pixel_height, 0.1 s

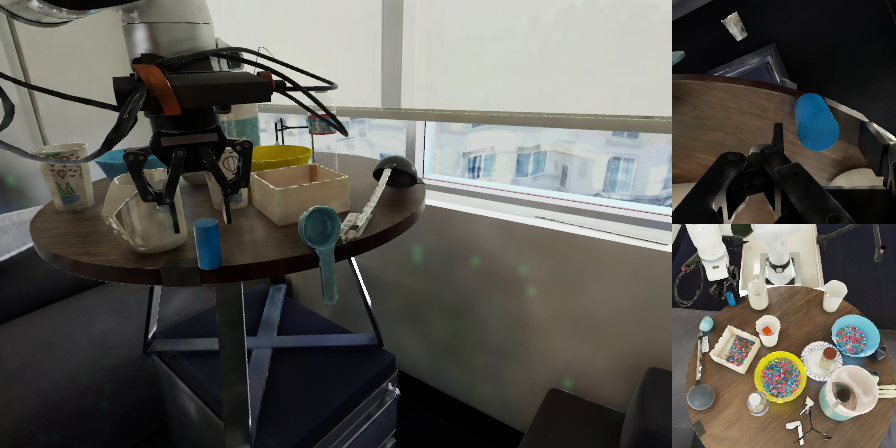R -171 171 464, -1 100 3, -91 0 -41, 58. Camera 234, -1 36 93, 100 3 0

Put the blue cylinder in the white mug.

R206224058497499499501
